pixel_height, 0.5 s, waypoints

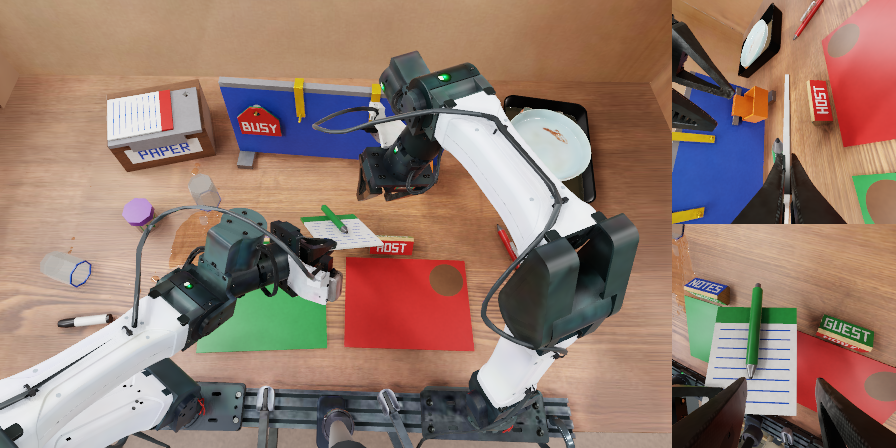R 70 600 358, -32 95 -1, 92 31 22, 48. L -9 632 279, 75 45 48, -7 78 -63, 5. Camera 799, 1 89 45, 100 -1 0

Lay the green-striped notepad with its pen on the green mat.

R374188208502499503499 L343248151574526525495
